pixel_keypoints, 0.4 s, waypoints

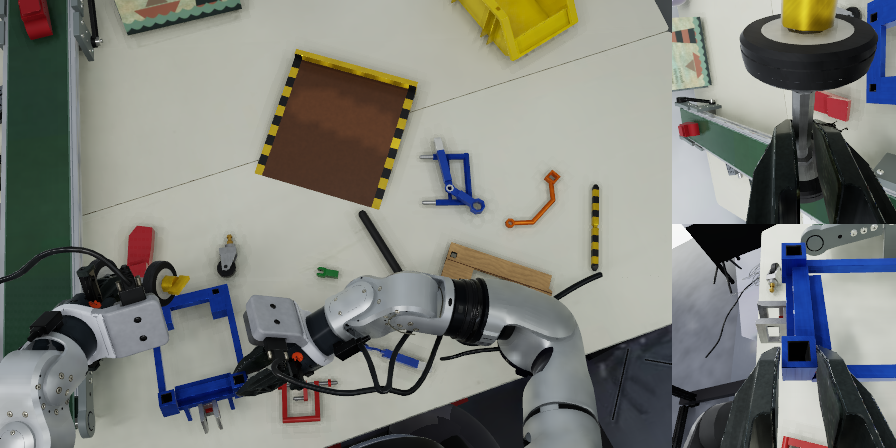R -103 174 827, -82 52 25, -26 -72 64, 18. L -228 63 791, 18 -42 89, 16 91 40, 10. Camera 947, 0 -34 -94

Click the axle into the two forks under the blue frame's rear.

R528606505433687498431668487 L230684500290601497284576502
